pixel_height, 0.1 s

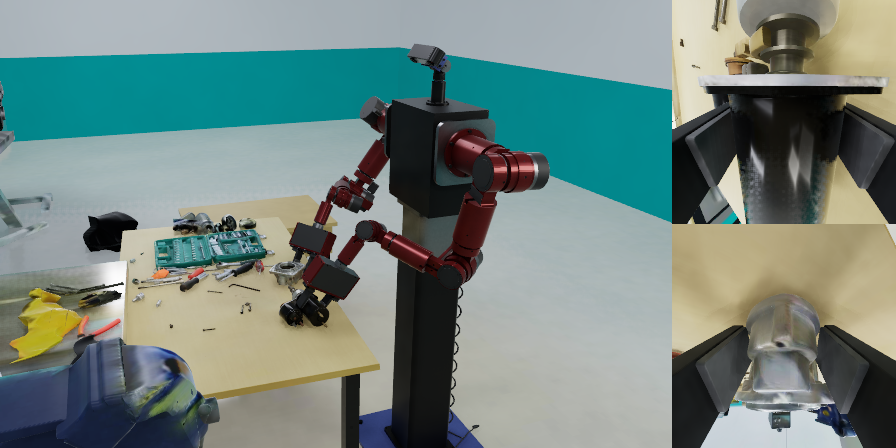R -118 848 1884, -37 82 -44, 76 0 -65, 48. L -74 833 1590, -57 82 -9, 71 54 46, 61. Camera 872, 0 34 94, 100 0 0

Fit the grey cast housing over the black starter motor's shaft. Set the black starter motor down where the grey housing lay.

R301268028500500500456 L311305041500500500460
